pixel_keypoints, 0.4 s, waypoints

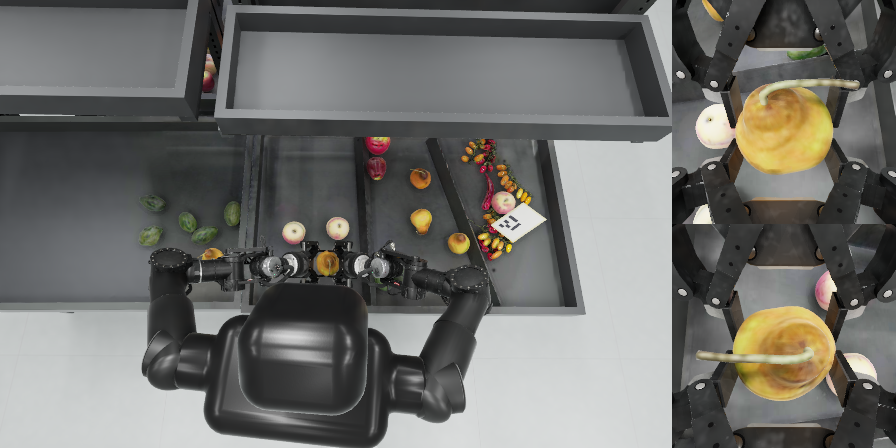R -17 126 1250, -57 4 82, 0 -100 5, 75. L -44 126 1260, 55 5 83, -1 100 -5, 74. Camera 1406, 2 -31 -95

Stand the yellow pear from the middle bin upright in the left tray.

R517561500495584500495534500 L463560500486571501487545499
